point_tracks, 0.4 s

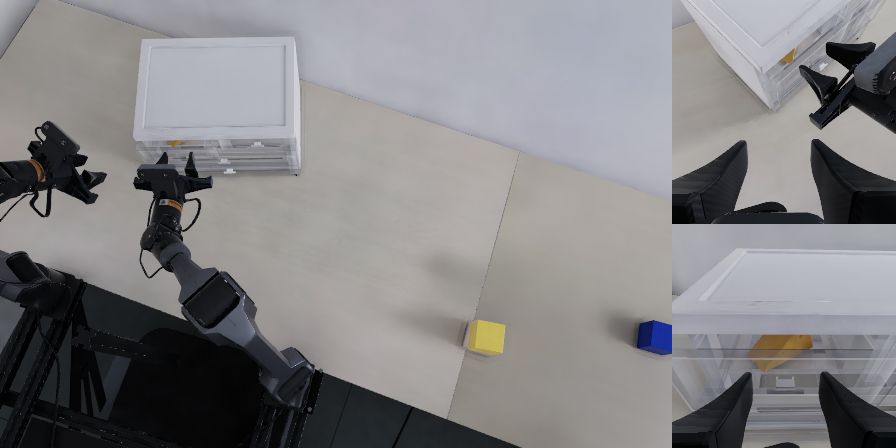R -348 -144 1238, -1 -81 59, 100 -1 1, 51. L -487 -109 1111, 33 -18 93, 75 64 -15, 47. Camera 1328, 1 -30 -95
0: (169.4, 201.3, 1.167)
1: (162.2, 158.7, 1.237)
2: (194.4, 158.4, 1.238)
10: (40.5, 175.0, 1.000)
11: (101.9, 179.8, 1.106)
12: (78.6, 158.6, 1.116)

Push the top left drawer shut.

0: (169.9, 188.5, 1.177)
1: (162.1, 147.3, 1.247)
2: (194.6, 146.7, 1.248)
10: (38.2, 175.1, 1.000)
11: (99.6, 178.9, 1.107)
12: (75.4, 157.9, 1.116)
